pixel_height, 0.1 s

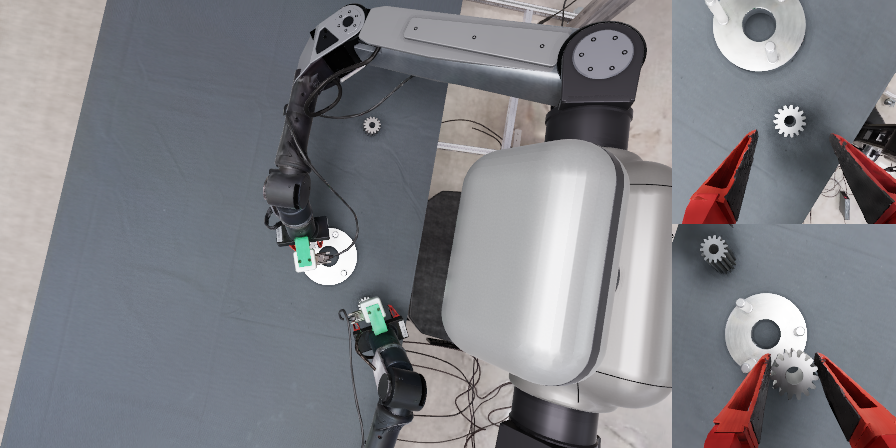R -63 849 12, 7 91 -42, -99 1 -15, 42. L 84 872 -151, -13 91 40, 94 -1 33, 76. Camera 925, 0 100 7, 100 0 0

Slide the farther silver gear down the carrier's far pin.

R308250066500500500458 L373315054500501500499
